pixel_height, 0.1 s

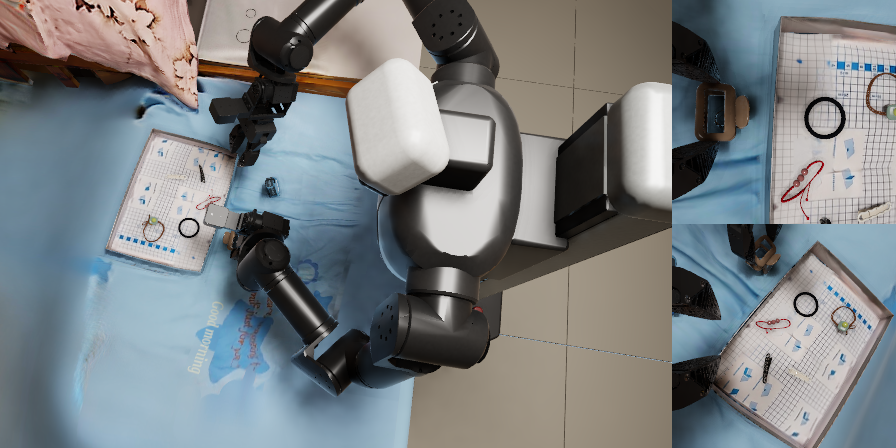R -249 1087 477, -49 84 -24, -44 0 90, 36. L -262 1205 290, -46 88 10, 21 0 98, 55. Camera 1263, 0 96 27, 100 0 0

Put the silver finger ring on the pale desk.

R237157176500500500499 L234237092501500501459
